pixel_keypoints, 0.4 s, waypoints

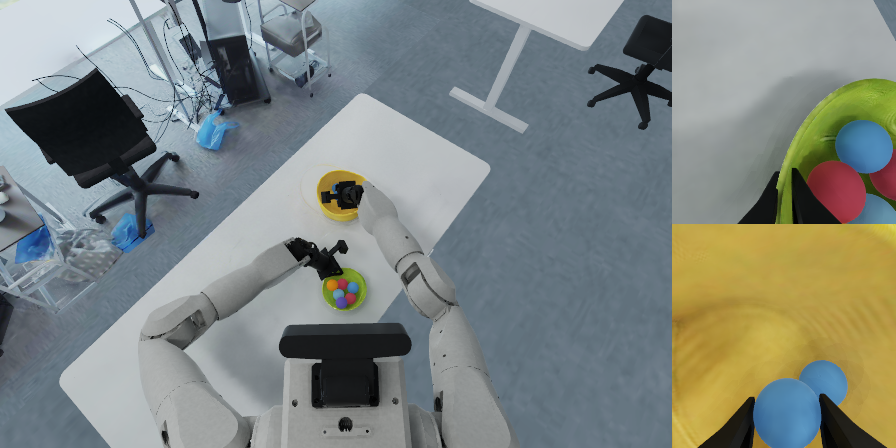R 10 -109 1493, -40 -4 92, -9 -99 -8, 38. L 12 169 1362, 63 41 66, 33 63 -70, 7. Camera 1322, 0 -47 -88

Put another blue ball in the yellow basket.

R515454498502465498501447498 L481554500504574503502569497
